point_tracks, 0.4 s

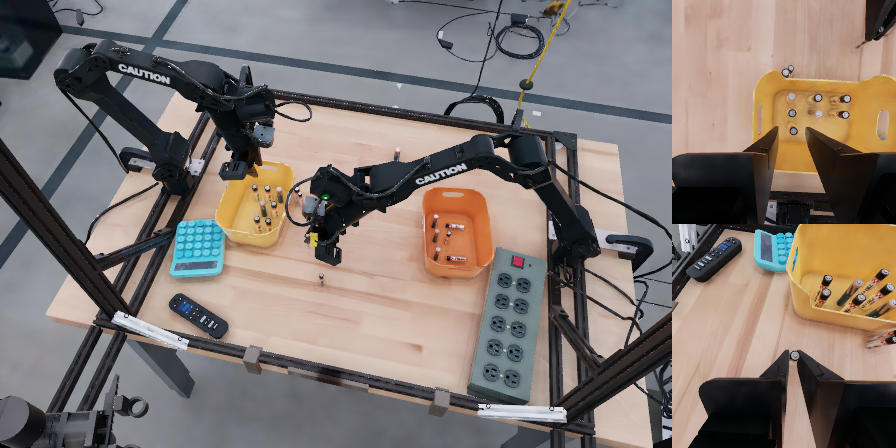R -57 29 1104, -62 42 67, 3 -83 55, 9. L -180 -127 1145, 27 57 78, -18 82 -54, 30. Camera 993, 0 -56 -83
0: (344.4, 213.7, 1.024)
1: (309.3, 243.0, 1.096)
2: (310.2, 231.7, 1.112)
10: (233.5, 129.7, 1.052)
11: (253.2, 176.2, 1.131)
12: (259.0, 159.4, 1.158)

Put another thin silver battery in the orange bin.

0: (395.1, 200.6, 1.007)
1: (362.7, 231.9, 1.090)
2: (362.9, 224.2, 1.101)
10: (282.5, 116.1, 1.069)
11: (301.3, 161.9, 1.148)
12: (304.6, 145.4, 1.175)
